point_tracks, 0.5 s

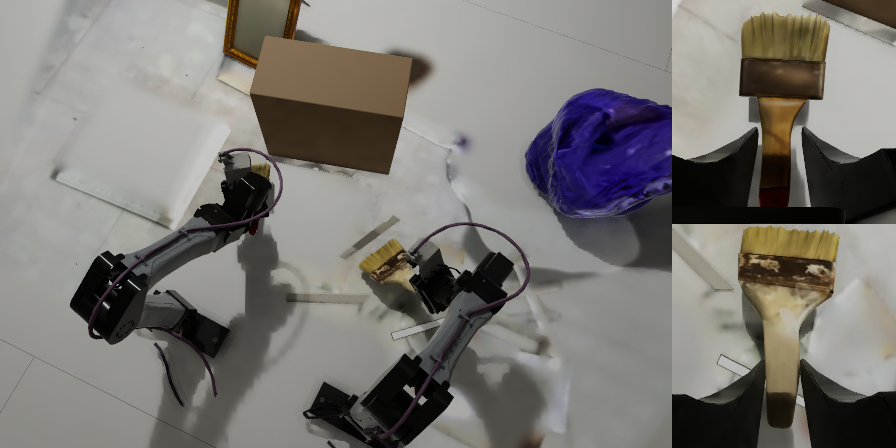R 194 145 1069, -46 -15 88, 72 -64 27, 31. L -204 -55 1166, -3 -44 90, 99 -14 -4, 40. Camera 1178, 0 -30 -95
0: (459.5, 304.6, 0.964)
1: (415.0, 296.6, 1.062)
2: (430.3, 281.0, 1.076)
10: (245.5, 223.0, 1.058)
11: (264.7, 199.8, 1.165)
12: (240.5, 203.3, 1.167)

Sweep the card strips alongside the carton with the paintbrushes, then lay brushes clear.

0: (459.5, 304.6, 0.964)
1: (419.7, 291.8, 1.066)
2: (425.7, 285.8, 1.071)
10: (217.1, 220.6, 1.074)
11: (220.6, 195.0, 1.175)
12: (212.7, 197.3, 1.174)
